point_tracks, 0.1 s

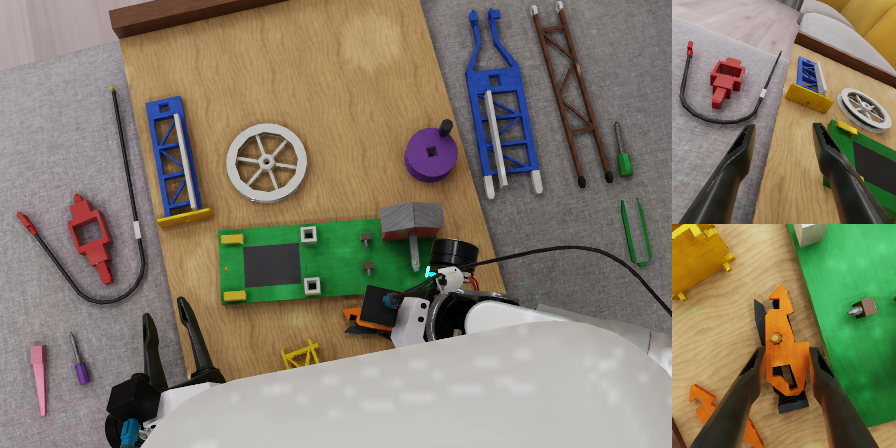R 57 97 745, -48 6 87, 22 -96 19, 28. L -171 93 723, -28 -87 40, 86 -41 -29, 38. Camera 781, 0 -20 -98
0: (464.5, 324.4, 0.640)
1: (385.8, 340.2, 0.740)
2: (395.2, 294.8, 0.749)
10: (190.5, 434.5, 0.675)
11: (189.6, 305.7, 0.715)
12: (144.2, 327.2, 0.732)

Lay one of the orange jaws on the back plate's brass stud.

0: (463.3, 325.2, 0.642)
1: (387.6, 328.0, 0.745)
2: (391.4, 309.1, 0.749)
